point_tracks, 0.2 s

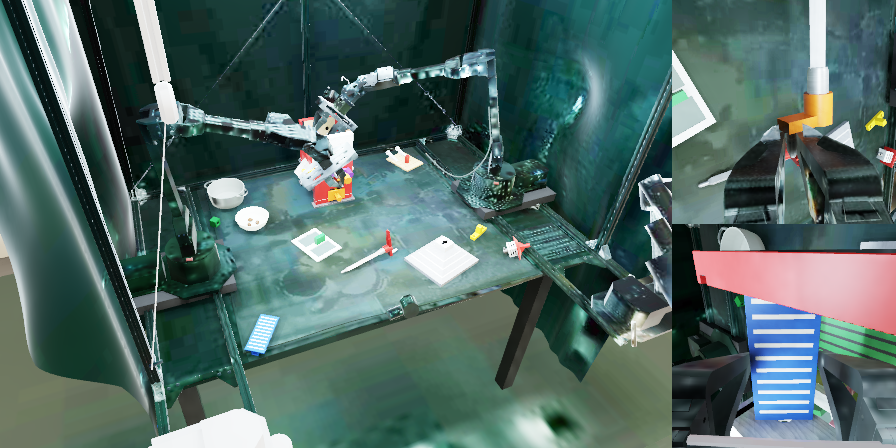R -51 -269 1516, -67 70 25, 66 40 64, 45. L 12 -108 1315, 35 40 85, 81 -58 -6, 7. Camera 936, 0 -78 -62
0: (345.7, 106.6, 1.486)
1: (312.1, 130.9, 1.496)
2: (326.6, 141.8, 1.537)
10: (323.7, 160.4, 1.214)
11: (344.6, 180.4, 1.314)
12: (336.5, 186.2, 1.316)

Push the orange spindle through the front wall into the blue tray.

0: (345.6, 106.6, 1.486)
1: (317.2, 134.7, 1.510)
2: (321.6, 138.0, 1.523)
10: (323.2, 159.5, 1.217)
11: (343.2, 180.3, 1.318)
12: (337.1, 184.7, 1.319)
